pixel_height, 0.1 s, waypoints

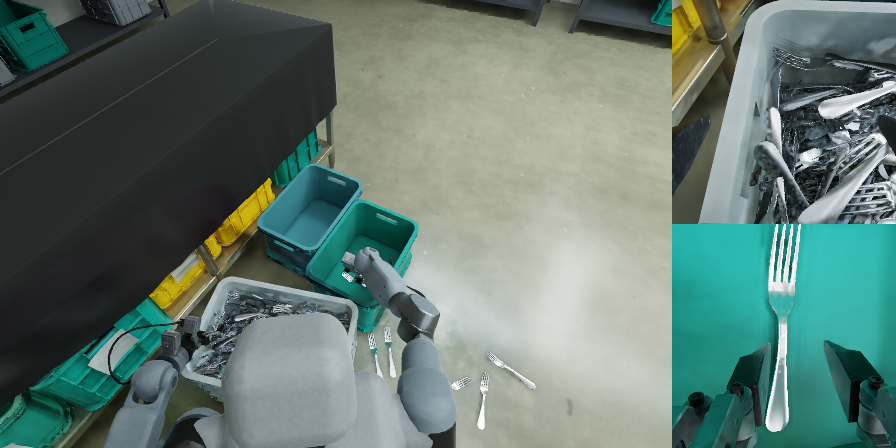R 67 1391 789, -4 95 32, 44 -27 86, 37. L -444 1111 477, 12 61 78, 99 1 -16, 101. Camera 1471, -2 79 62, 100 3 0

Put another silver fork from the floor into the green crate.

R362275126496495515501
